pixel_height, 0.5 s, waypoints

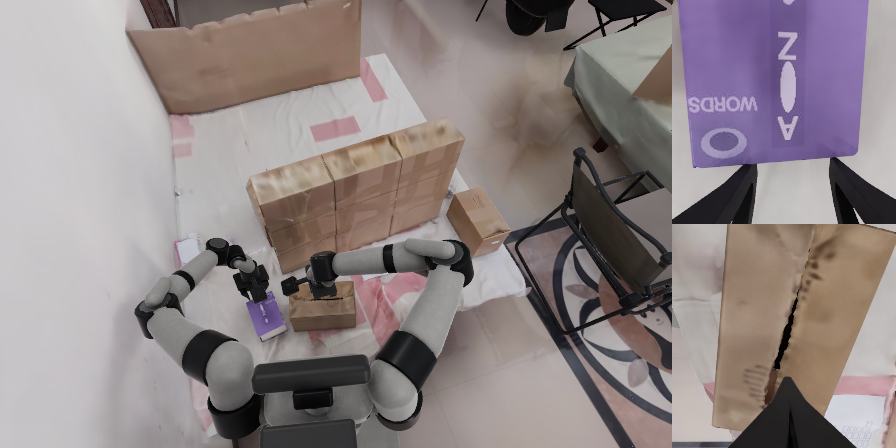R -69 1038 424, -5 100 -2, -28 1 96, 0. L -294 1160 467, 2 95 -31, -89 -12 -43, 45. Camera 1228, -2 84 54, 100 2 0

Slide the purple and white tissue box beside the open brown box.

R321292190 L252299070494491499501
